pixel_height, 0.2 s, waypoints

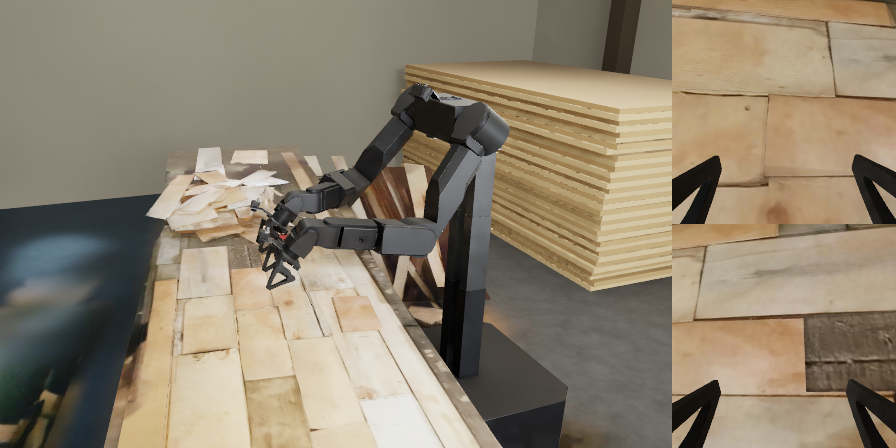R -233 710 1760, -62 76 -21, -20 10 97, 100. L -186 711 1524, -66 75 -9, -22 -8 97, 99. Camera 798, 0 34 94, 100 0 0

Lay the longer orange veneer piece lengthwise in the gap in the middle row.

done
